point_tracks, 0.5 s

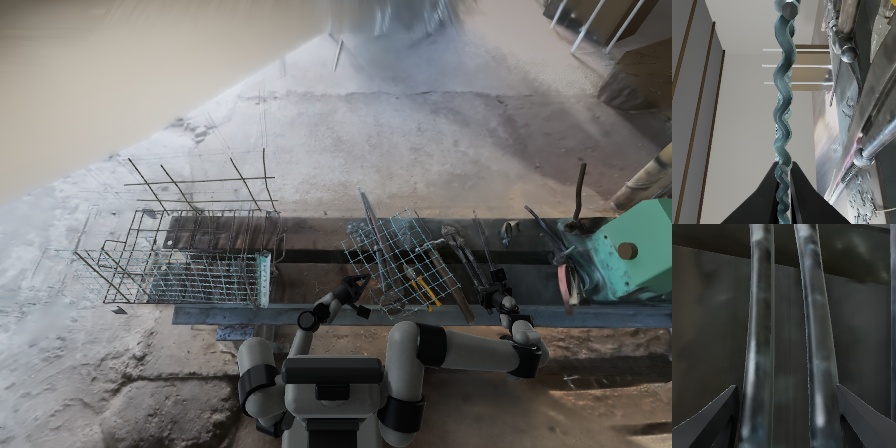R 539 230 1292, -18 -26 95, 97 -19 14, 51. L 107 181 1208, 79 -51 35, -1 55 83, 5. Camera 1231, 1 -54 -84
0: (504.4, 302.6, 1.179)
1: (474.7, 289.2, 1.288)
2: (492.5, 285.1, 1.297)
10: (339.8, 297.4, 1.166)
11: (367.0, 278.6, 1.218)
12: (367.7, 275.4, 1.198)

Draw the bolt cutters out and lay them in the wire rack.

0: (513.9, 292.1, 1.110)
1: (486.6, 273.8, 1.216)
2: (494.7, 271.8, 1.221)
10: (339.8, 297.4, 1.166)
11: (367.1, 278.3, 1.216)
12: (367.6, 275.8, 1.200)
